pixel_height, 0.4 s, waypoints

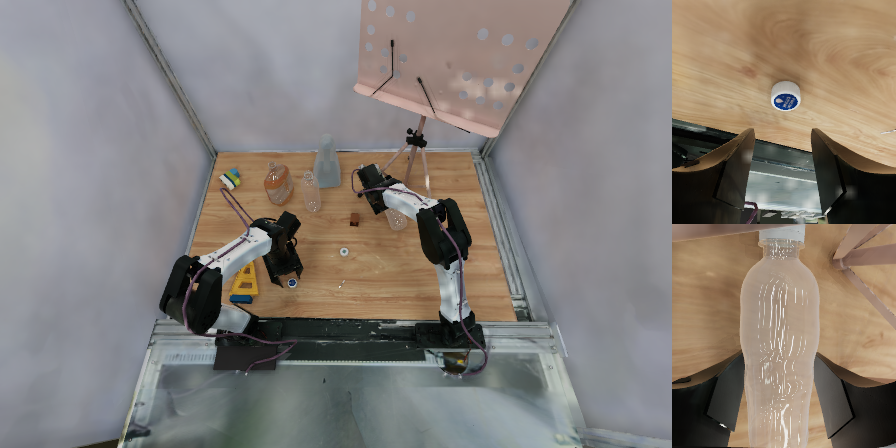R 173 917 604, 28 77 58, 85 -48 23, 58. L -178 905 314, -1 100 -1, 91 1 42, 51. Camera 964, -3 87 49, 100 3 0

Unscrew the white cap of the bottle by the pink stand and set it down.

R396214078494476509459 L287269087521536495507
